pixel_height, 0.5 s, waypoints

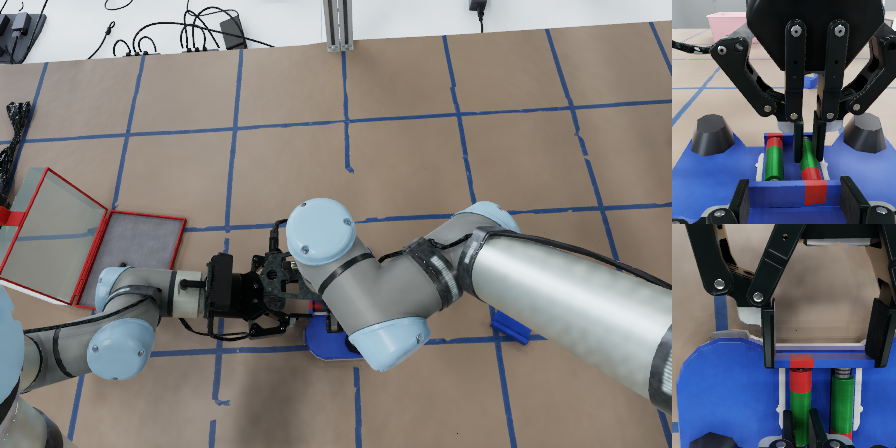R -44 768 203, 0 100 0, -4 0 100, 13. L -94 773 214, 95 31 3, 4 0 -100, 62. Camera 823, -5 91 42, 100 6 0

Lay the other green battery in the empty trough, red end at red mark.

R336303055500500500514 L307298050500500500460
